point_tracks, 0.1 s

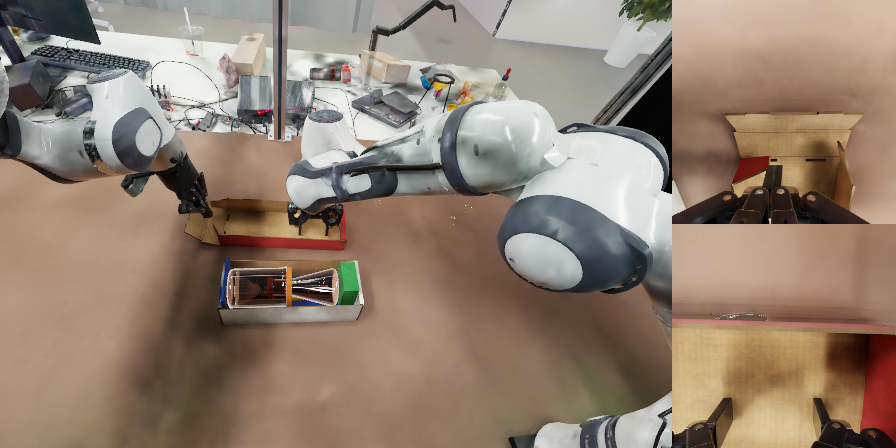R -62 21 900, -12 66 74, 99 2 14, 67. L -319 -28 813, 16 61 77, -3 -78 62, 1. Camera 717, 13 -63 -76
0: (316.4, 200.2, 0.811)
1: (297.0, 231.3, 0.894)
2: (329.1, 232.0, 0.906)
10: (180.9, 177.2, 0.720)
11: (207.2, 209.2, 0.820)
12: (205.4, 215.8, 0.806)

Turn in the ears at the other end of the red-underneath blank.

0: (313.4, 205.9, 0.836)
1: (294.6, 234.6, 0.921)
2: (326.0, 235.4, 0.933)
10: (183.2, 162.5, 0.745)
11: (206.9, 195.9, 0.844)
12: (205.1, 202.0, 0.830)
